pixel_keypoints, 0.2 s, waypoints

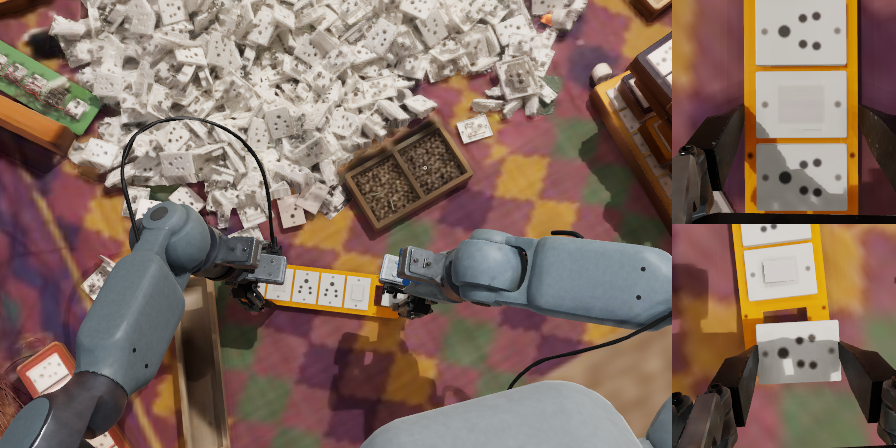R 98 108 1409, -34 17 93, 17 -96 24, 53. L -99 100 1444, 42 27 87, -12 96 -24, 69. Camera 1441, 0 -24 -97

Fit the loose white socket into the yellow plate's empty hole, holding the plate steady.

R584589505550631505555575503 L405565500438623501444555499
